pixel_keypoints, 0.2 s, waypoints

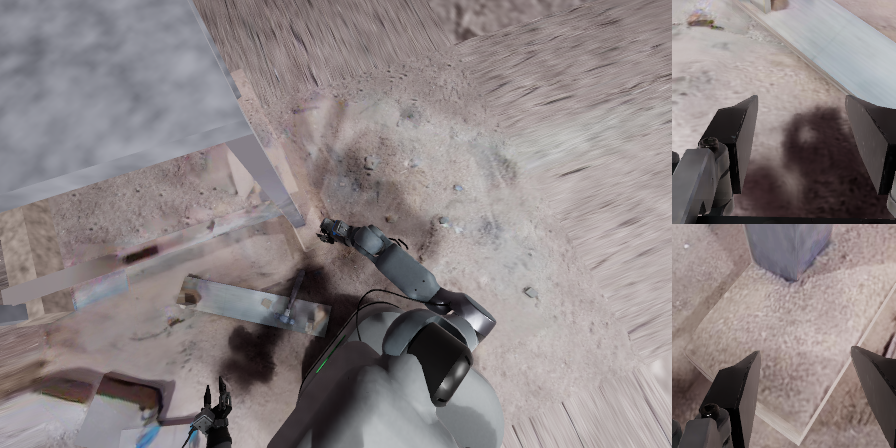R -67 21 1024, -59 -11 80, 44 -88 20, 49. L -420 551 837, -45 -51 74, 81 -57 10, 47. Camera 1170, -1 -23 -97

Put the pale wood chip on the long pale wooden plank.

R505500521487496525496482520 L382795500386729499372746501
